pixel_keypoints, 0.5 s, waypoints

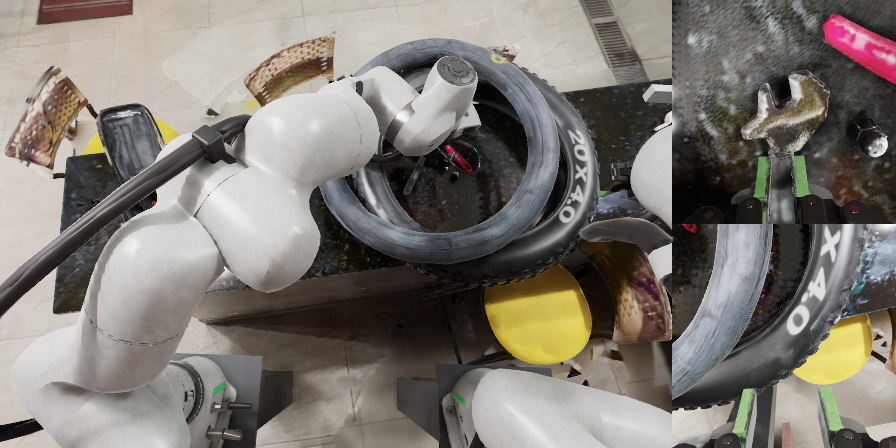R 466 -57 661, 2 17 99, 100 4 -3, 44. L 207 -144 991, 2 32 95, 89 44 -16, 18. Camera 907, -1 -33 -94

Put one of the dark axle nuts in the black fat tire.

R840415500763447500800450500 L593375499595421496572406501
